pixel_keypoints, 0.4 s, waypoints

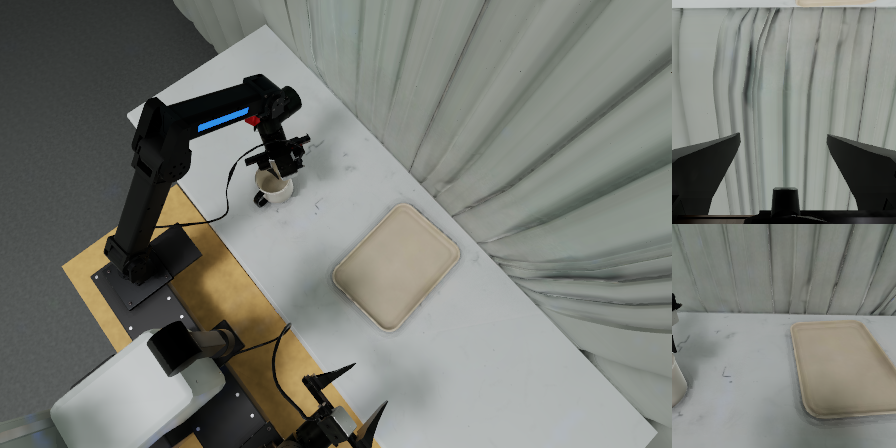R 55 298 674, 76 -60 25, -65 -73 20, 84. L -134 -139 978, 15 61 78, 91 -39 12, 47. Camera 975, 0 -28 -96

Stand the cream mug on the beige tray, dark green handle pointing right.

L440382522458431515450436520
